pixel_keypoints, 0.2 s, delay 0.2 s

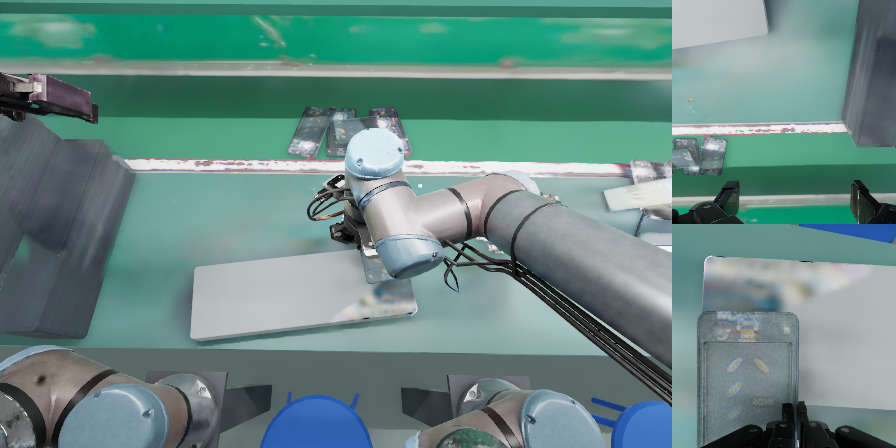R 52 38 720, 0 42 91, -99 15 -7, 5. L -356 -143 433, 0 -6 100, -100 -4 0, 88. Camera 764, 0 -42 -91

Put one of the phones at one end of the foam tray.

R530554472531581476521583477
